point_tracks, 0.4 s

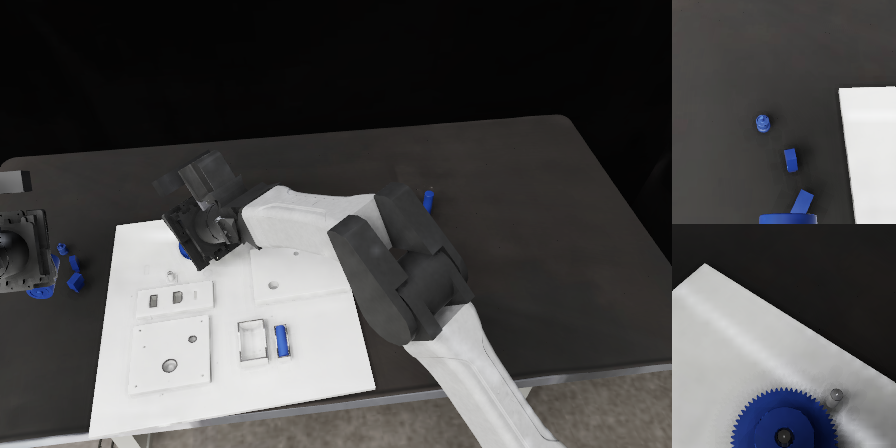R -210 46 891, -54 9 84, 68 -54 50, 49. L -420 73 761, -13 -7 99, 99 -11 13, 30. Camera 707, -1 -68 -73
0: (236.7, 247.7, 0.791)
1: (191.9, 263.5, 0.874)
2: (225.3, 240.1, 0.908)
10: (-1.8, 292.5, 0.643)
11: (57.9, 273.7, 0.764)
12: (20.7, 277.8, 0.758)

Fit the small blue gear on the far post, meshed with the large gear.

0: (251.1, 233.1, 0.747)
1: (201.1, 244.1, 0.831)
2: (237.0, 221.4, 0.864)
10: (24.8, 300.8, 0.633)
11: (69.2, 285.9, 0.753)
12: (54.1, 287.8, 0.750)
